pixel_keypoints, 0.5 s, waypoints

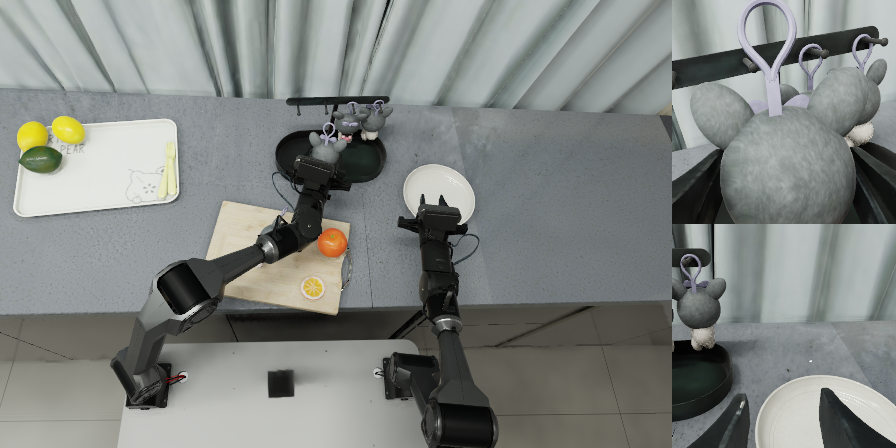R 210 -51 960, 7 -80 60, 100 9 0, 31. L -25 -155 995, 19 -80 57, 96 28 9, 59. Camera 984, 12 -44 -89

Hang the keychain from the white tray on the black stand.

R595532518582467522601470523 L492448547503388537482384533
